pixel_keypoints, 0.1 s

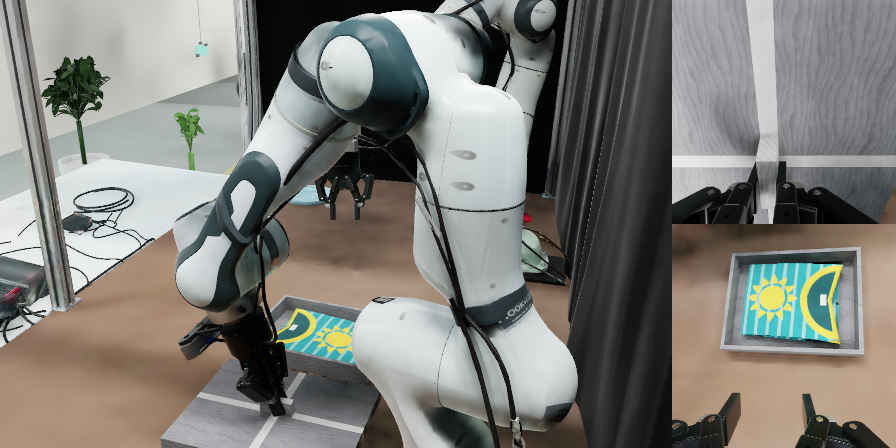R 21 -19 1494, 2 100 1, -94 2 34, 55. L -94 298 1060, 36 91 22, 32 -34 88, 15. Camera 758, 0 -93 -36

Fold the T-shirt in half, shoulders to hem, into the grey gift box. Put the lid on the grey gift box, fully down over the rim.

R513408501528485501496485502 L418668509448756502443766515
